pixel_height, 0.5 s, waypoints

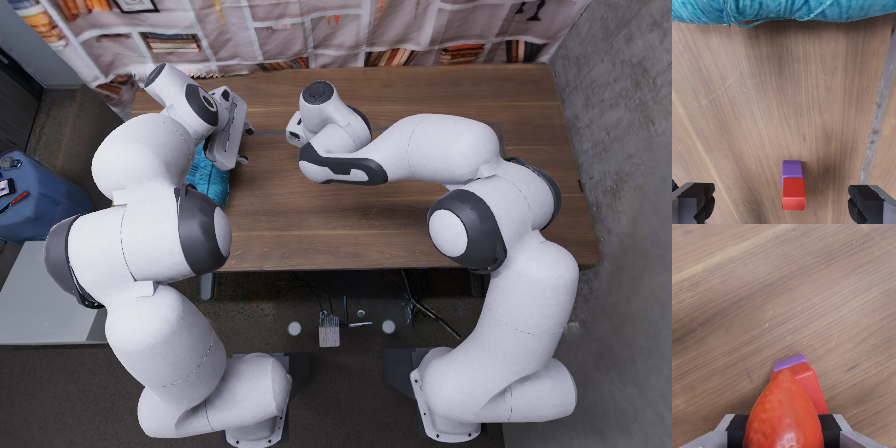R -46 908 521, 0 100 2, -91 -1 42, 34. L -252 854 530, 48 88 -6, 10 1 99, 77. Camera 1041, -1 94 33, 100 1 0

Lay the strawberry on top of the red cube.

R321158116498500499494 L247145188500500500501
